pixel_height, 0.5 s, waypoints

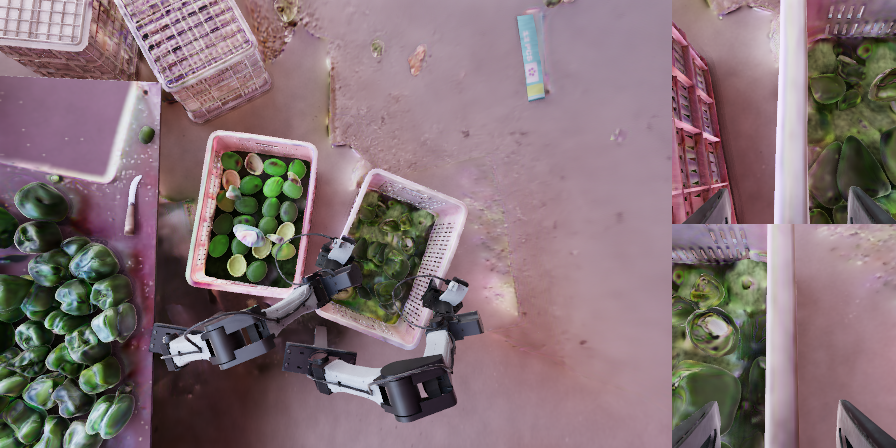R 377 1056 -116, 23 76 61, 93 3 -37, 58. L 52 1057 8, 23 74 63, 93 3 -37, 57. Camera 1360, 4 100 8, 100 -4 0

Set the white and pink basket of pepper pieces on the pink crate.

R440278273500500498499 L343240276501501497501
